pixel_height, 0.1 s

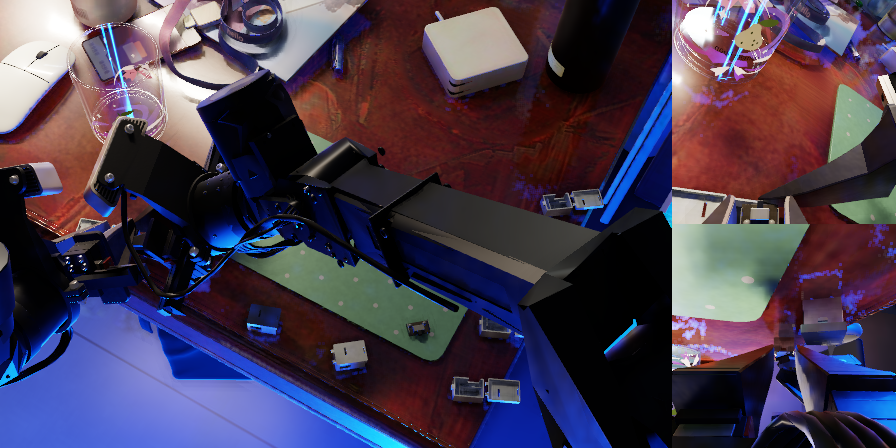R -147 689 404, -75 64 16, -20 1 -98, 15. L -167 678 400, 39 38 84, 86 -49 -17, 21. Camera 704, 2 85 52, 100 -3 0

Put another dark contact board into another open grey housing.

R139236014500500500491 L108229029500500500511
